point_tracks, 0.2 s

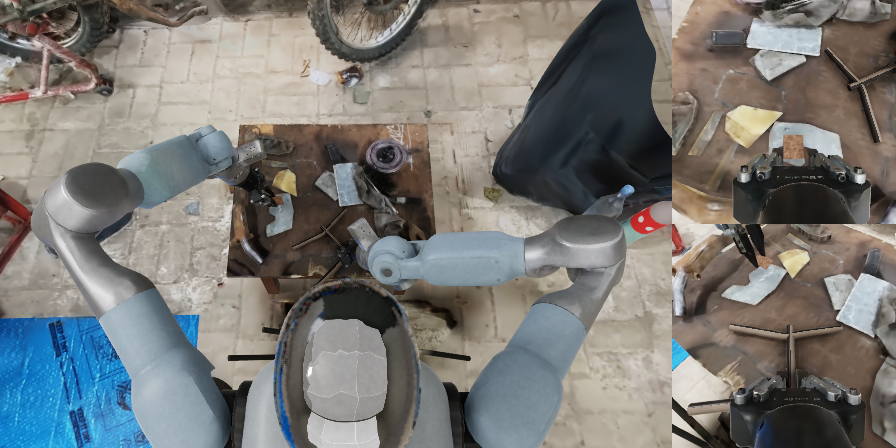R 12 58 1254, -34 -4 94, 77 -58 25, 12. L -163 -62 1287, 35 31 88, 27 87 -41, 27. Camera 1180, -2 -42 -91
0: (358.6, 251.1, 1.142)
1: (335.7, 250.4, 1.250)
2: (345.4, 242.9, 1.258)
10: (251.5, 182.6, 1.181)
11: (276.2, 208.0, 1.277)
12: (272.4, 192.8, 1.297)

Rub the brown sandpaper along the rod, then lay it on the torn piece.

0: (358.6, 251.0, 1.141)
1: (337.6, 248.9, 1.251)
2: (343.6, 244.2, 1.257)
10: (252.3, 182.6, 1.184)
11: (276.4, 206.2, 1.282)
12: (273.5, 194.4, 1.297)
